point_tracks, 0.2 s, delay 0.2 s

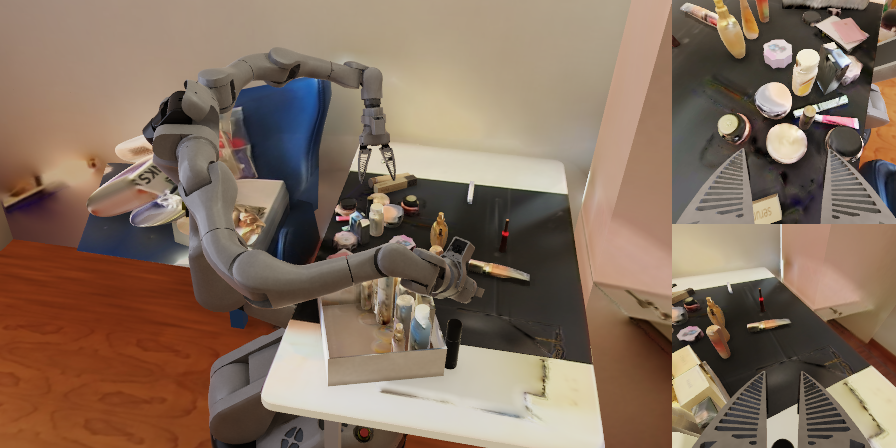R 327 156 1613, 46 19 87, 80 34 -50, 41. L 141 -153 2256, 7 99 12, -99 9 -13, 101. Camera 1248, 0 -83 -56
0: (455.9, 282.7, 1.509)
1: (459.6, 283.3, 1.628)
2: (482.3, 293.1, 1.598)
10: (375.2, 143.3, 2.242)
11: (360.1, 180.3, 2.248)
12: (395.0, 177.4, 2.264)

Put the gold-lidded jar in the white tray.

0: (455.8, 282.7, 1.509)
1: (459.4, 283.2, 1.628)
2: (482.4, 293.1, 1.598)
10: (375.9, 152.3, 2.244)
11: (360.8, 189.2, 2.250)
12: (395.6, 186.2, 2.266)
